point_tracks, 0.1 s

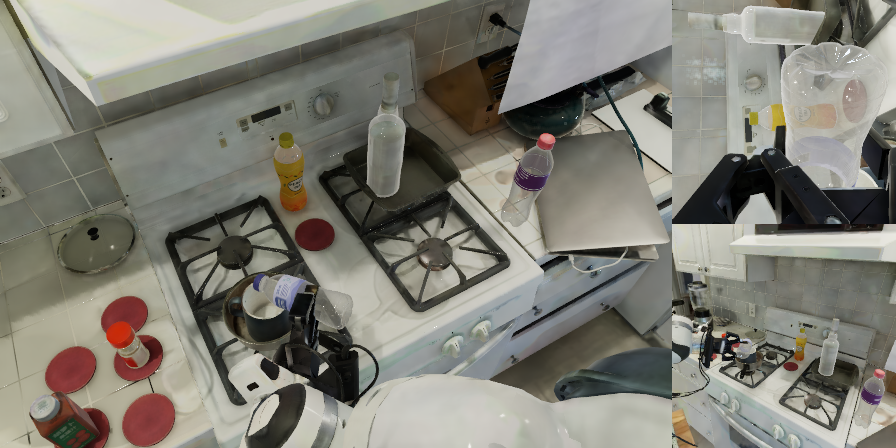R -38 134 872, 17 -62 77, 4 78 62, 55. Camera 959, 0 -61 -79
0: (297.5, 360.2, 0.780)
1: (311.8, 286.8, 0.849)
2: (314.9, 317.1, 0.896)

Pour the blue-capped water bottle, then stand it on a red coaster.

0: (297.6, 360.1, 0.780)
1: (312.7, 295.3, 0.862)
2: (314.2, 309.2, 0.883)
